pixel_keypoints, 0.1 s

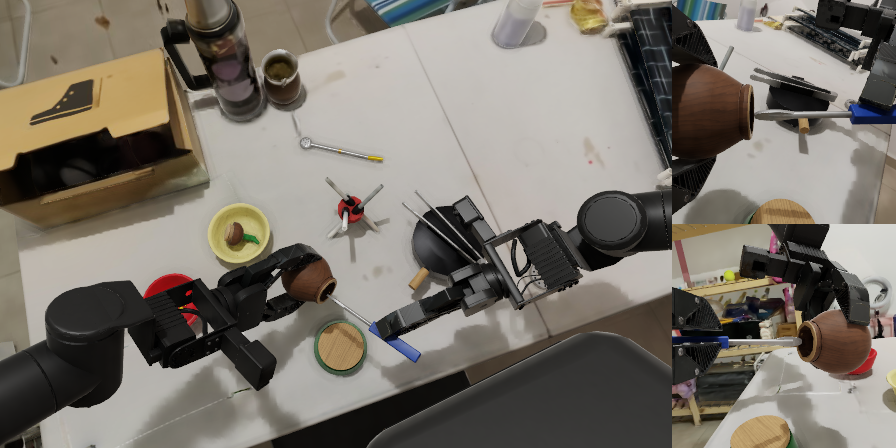R 75 153 663, -90 43 10, 26 33 91, 12. L -39 80 733, 72 -22 66, -24 81 54, 80. Camera 862, 0 -31 -95

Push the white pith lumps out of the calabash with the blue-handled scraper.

R648627478569678486571680470 L413610500472594485479553516
